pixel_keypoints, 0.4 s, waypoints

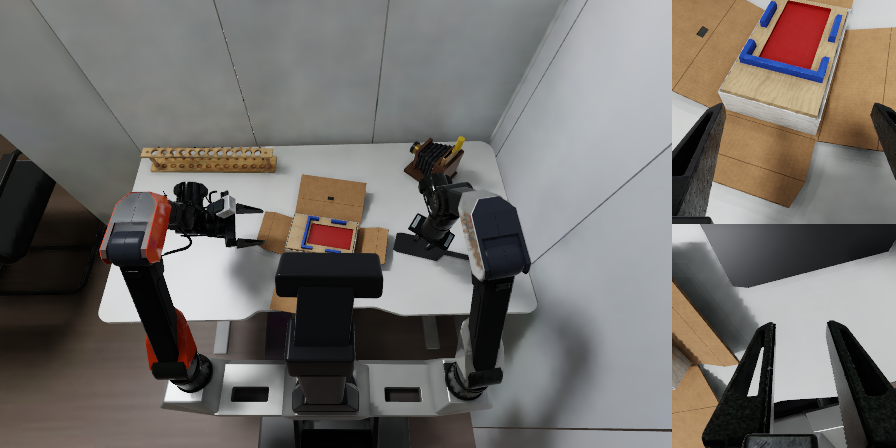R 230 54 991, -9 43 90, 84 52 -16, 27. L -198 6 965, 93 4 36, 14 87 -48, 84. Camera 986, -1 -48 -88

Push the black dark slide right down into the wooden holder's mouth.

R627499511607520514618545498 L376500498425532496423476500
